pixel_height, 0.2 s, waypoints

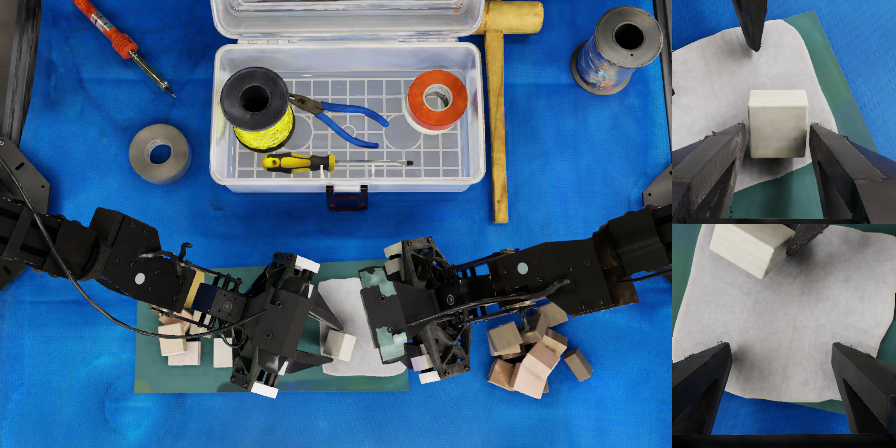R 56 765 40, -52 85 -14, -25 1 97, 52. L -12 754 16, 76 60 -25, -31 -1 -95, 29. Camera 785, -1 98 20, 100 1 0

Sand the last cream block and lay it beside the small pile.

R390322015501499497501 L326324028501496502471
